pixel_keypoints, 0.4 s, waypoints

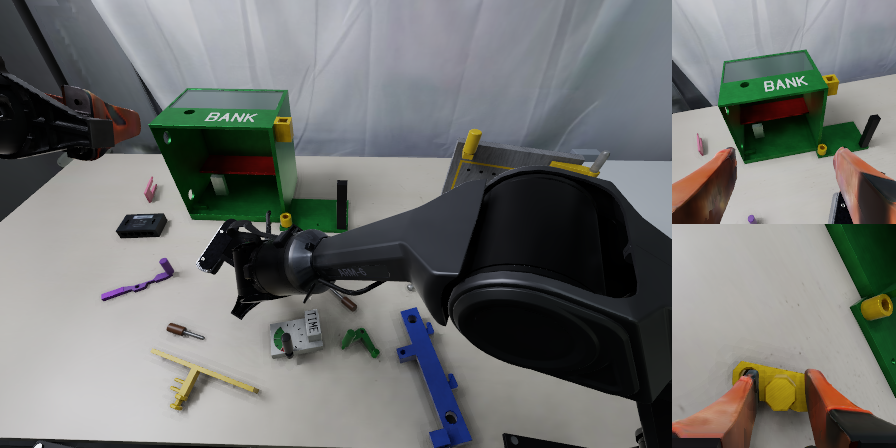R -120 82 547, -17 14 97, 54 -81 22, 33. L -241 -107 299, 17 -31 94, 97 21 -11, 66. Camera 481, 0 -72 -70

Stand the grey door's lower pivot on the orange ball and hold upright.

R432571499426590499446549501 L165329765308344694244307646
